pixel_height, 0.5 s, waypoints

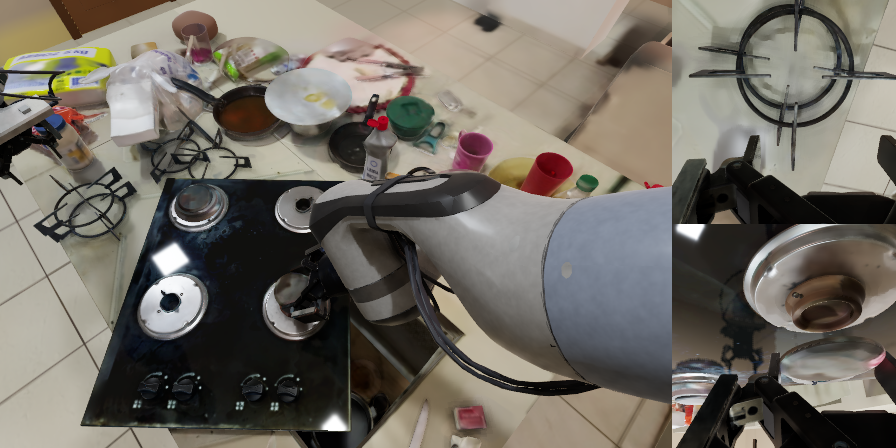R -83 645 267, -70 71 6, -13 -5 -99, 74. L -644 607 530, 0 100 -3, -55 -3 -84, 88. Camera 764, 0 84 54, 100 0 0

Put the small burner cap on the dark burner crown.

R290291123500501500490 L041170156500500500500
